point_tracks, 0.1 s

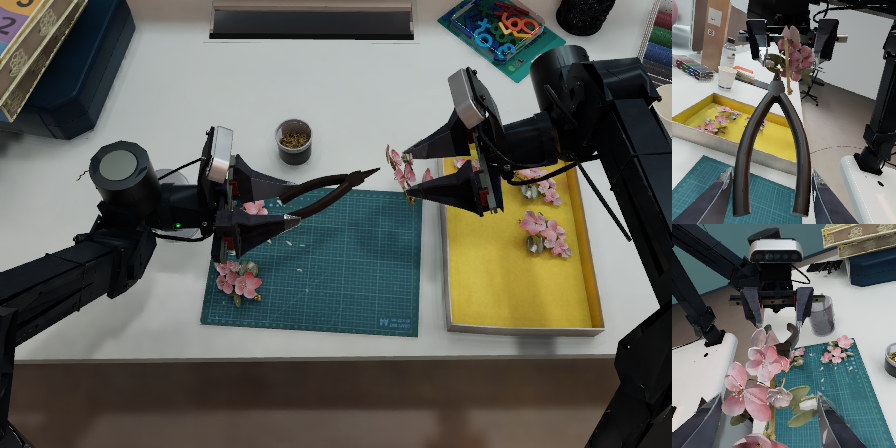R 89 -59 693, -95 21 23, 1 -72 70, 59. L -54 -23 735, 100 -4 4, 5 72 -69, 49. Camera 851, 2 -43 -90
0: (527.2, 144.7, 0.665)
1: (419.3, 195.4, 0.665)
2: (413.7, 148.4, 0.720)
10: (186.3, 207.8, 0.730)
11: (289.7, 225.3, 0.711)
12: (289.5, 184.3, 0.759)

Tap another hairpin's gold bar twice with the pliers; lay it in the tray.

0: (548.3, 144.1, 0.677)
1: (440.5, 190.0, 0.697)
2: (440.5, 152.8, 0.744)
10: (165.1, 209.8, 0.731)
11: (267.9, 221.0, 0.719)
12: (268.7, 191.2, 0.753)
